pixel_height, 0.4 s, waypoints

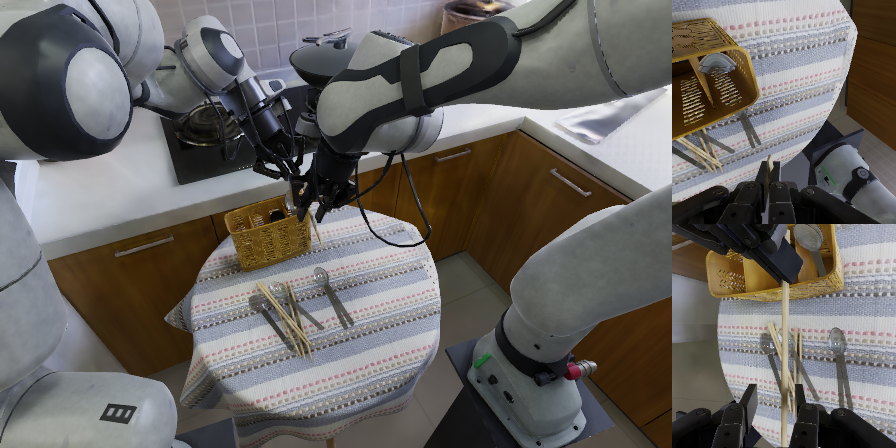R -51 537 527, -36 93 -9, 88 37 31, 35. L -82 544 632, 51 78 -37, 86 -44 26, 5. Camera 791, 0 73 68, 100 0 0

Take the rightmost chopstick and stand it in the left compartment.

R318203278500501500499 L298184249500500501495
